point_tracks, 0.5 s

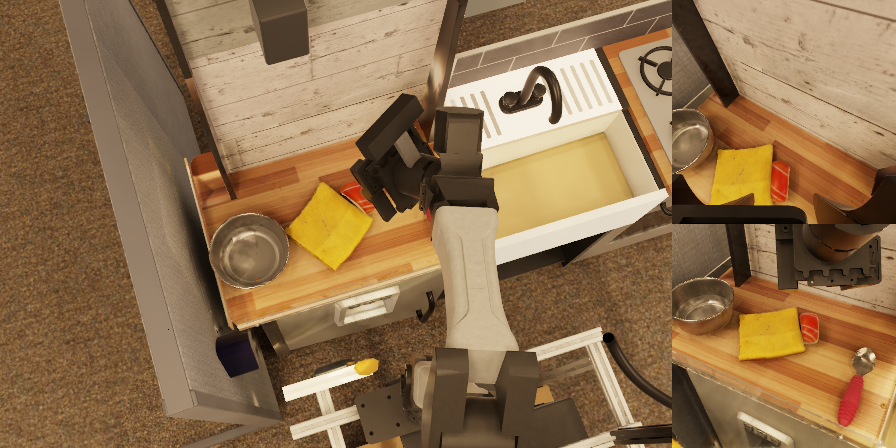R 64 -62 1036, -58 -26 77, 65 -71 25, 59. Camera 1088, 0 -30 -95
0: (438.9, 200.6, 0.943)
1: (363.1, 200.1, 1.026)
2: (398.2, 161.8, 1.046)

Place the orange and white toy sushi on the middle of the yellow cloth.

0: (436.1, 205.4, 0.966)
1: (360.9, 208.7, 1.046)
2: (393.0, 170.0, 1.069)
